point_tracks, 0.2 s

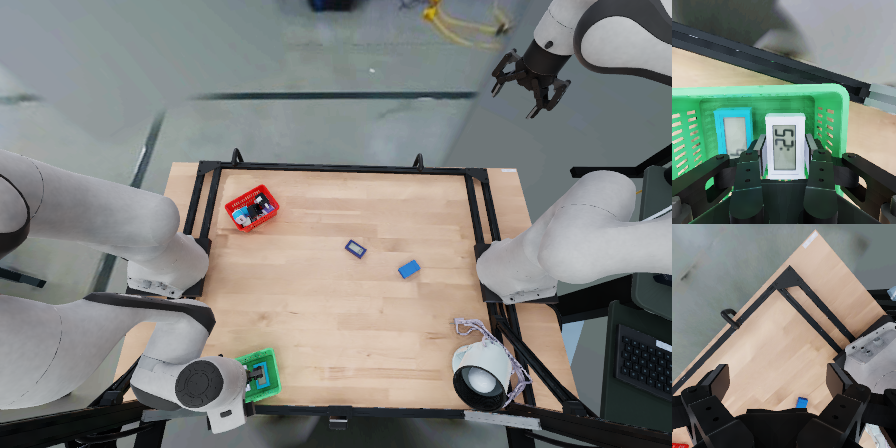R 405 -275 717, -2 41 91, 70 66 -28, 85. L -243 396 796, -7 43 90, -95 23 -19, 32. Camera 930, 2 -41 -91
0: (545.5, 56.9, 0.608)
1: (493.5, 91.6, 0.732)
2: (532.8, 116.7, 0.702)
10: (229.4, 380.8, 0.688)
11: (230.0, 383.1, 0.791)
12: (250.9, 376.4, 0.801)

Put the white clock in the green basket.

0: (545.6, 56.8, 0.607)
1: (493.6, 91.6, 0.732)
2: (532.9, 116.7, 0.702)
10: (230.7, 382.9, 0.686)
11: (228.0, 385.8, 0.788)
12: (254.2, 377.3, 0.801)
